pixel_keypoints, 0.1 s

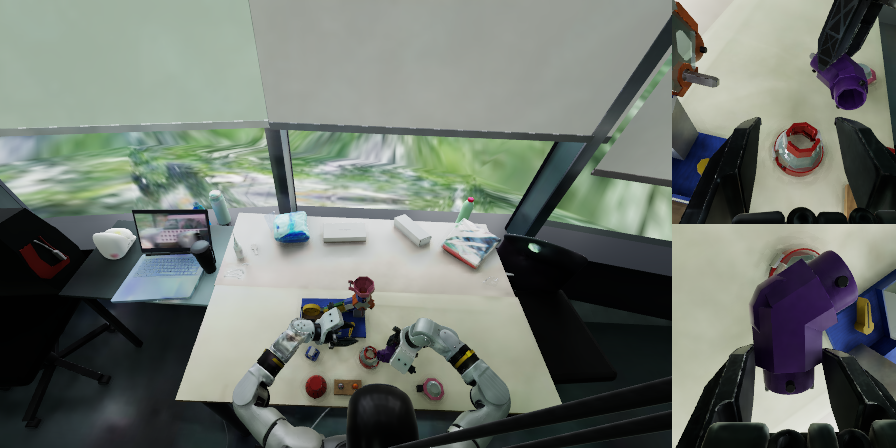R 174 366 895, -34 54 77, -81 -59 6, 36. L 50 321 881, 90 18 40, 19 65 -74, 41. Camera 1016, 0 -70 -71

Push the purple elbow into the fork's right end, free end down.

R578661495558675502553670497 L483667499525687484520655496
